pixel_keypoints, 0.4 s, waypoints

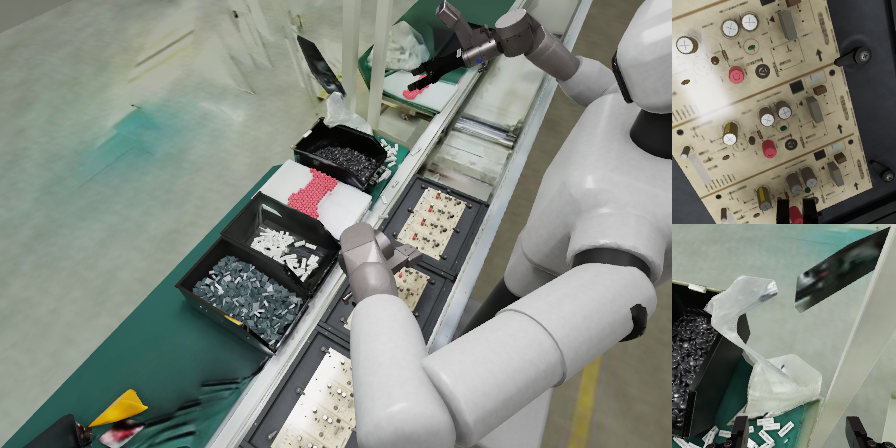R 215 -397 1023, -79 19 59, 25 -76 59, 70. L 81 230 843, 14 69 71, 65 48 -59, 9. Camera 829, 0 -59 -81

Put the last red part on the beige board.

R620255500576299498580271502 L531610505541662501529645508
